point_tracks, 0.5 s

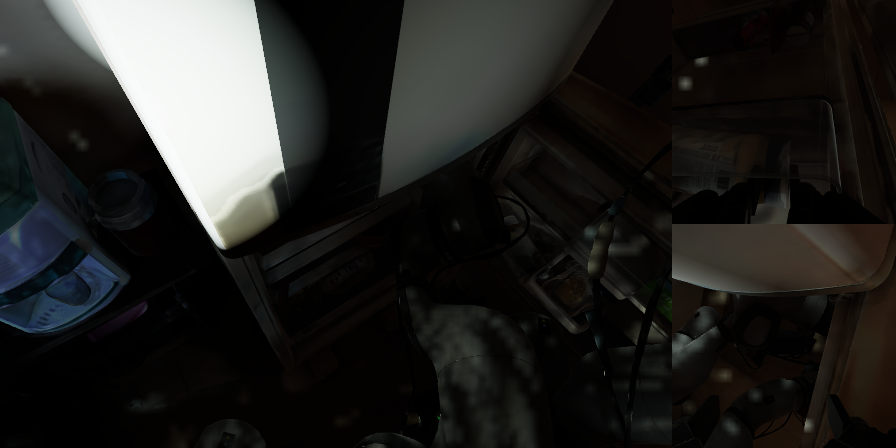R 405 -162 558, -56 67 49, 48 -22 85, 89. L 347 6 898, 58 30 76, -36 -74 56, 28. Camera 906, 0 -49 -87
0: (728.9, 22.8, 0.500)
1: (643.5, 102.3, 0.512)
2: (632.1, 104.4, 0.605)
10: (479.1, 208.7, 0.807)
11: (490.2, 218.6, 0.912)
12: (503.1, 235.0, 0.885)

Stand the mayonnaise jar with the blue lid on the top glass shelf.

0: (728.9, 22.7, 0.500)
1: (643.4, 102.3, 0.512)
2: (632.2, 104.4, 0.605)
10: (475.1, 212.7, 0.799)
11: (491.6, 223.6, 0.896)
12: (497.5, 230.6, 0.885)
